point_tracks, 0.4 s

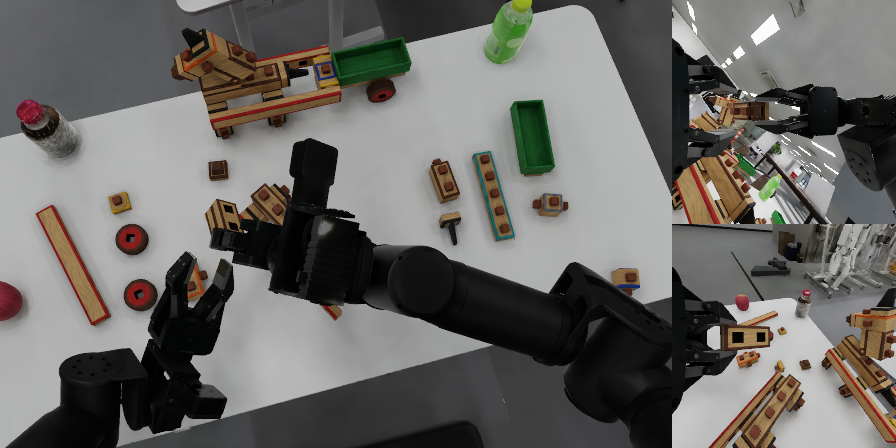R -138 23 824, -63 -5 78, 75 21 62, 31. L -176 56 860, 36 -93 -12, 75 21 63, 49. Camera 1045, 0 -28 -96
0: (282.1, 249.8, 0.731)
1: (213.4, 238.0, 0.808)
2: (246.9, 245.7, 0.840)
10: (178.5, 344.6, 0.875)
11: (228.7, 269.3, 0.882)
12: (184.3, 261.0, 0.839)

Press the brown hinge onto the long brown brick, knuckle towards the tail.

0: (282.0, 249.8, 0.731)
1: (223.9, 240.5, 0.818)
2: (237.0, 243.5, 0.830)
10: (185.2, 325.1, 0.871)
11: (235.7, 249.6, 0.878)
12: (191.1, 240.2, 0.835)
